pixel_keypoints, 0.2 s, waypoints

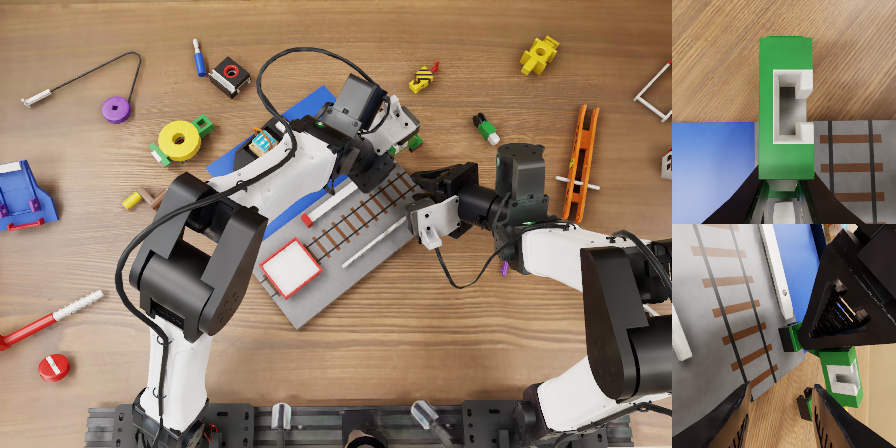R 132 -58 888, -67 -29 68, -18 -83 -53, 35. L 69 -103 921, 41 -1 91, 62 74 -27, 14. Camera 890, -1 -31 -95

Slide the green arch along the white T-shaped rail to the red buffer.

R647476500585465499581425501 L512397499543414501535401497
